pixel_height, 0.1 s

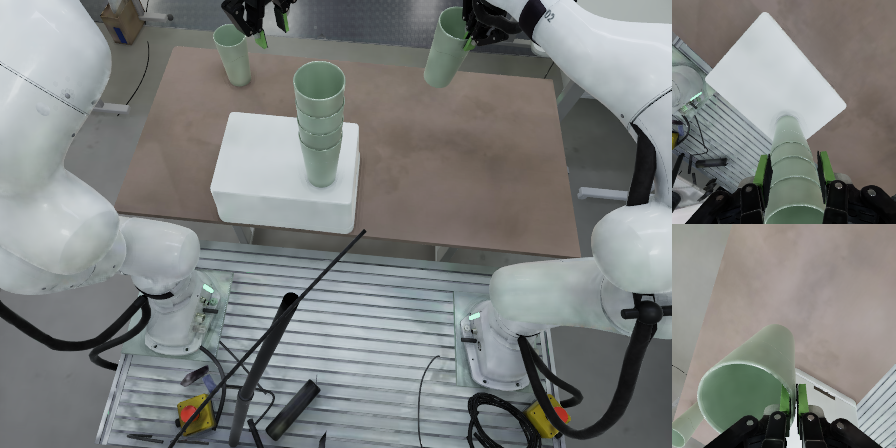R 277 595 689, -8 99 14, 37 16 -91, 4. L -100 506 602, 6 100 4, 69 -7 72, 42. Camera 974, 2 90 43, 100 -2 0

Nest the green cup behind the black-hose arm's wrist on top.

R464037402501495501496 L266031449501493501501
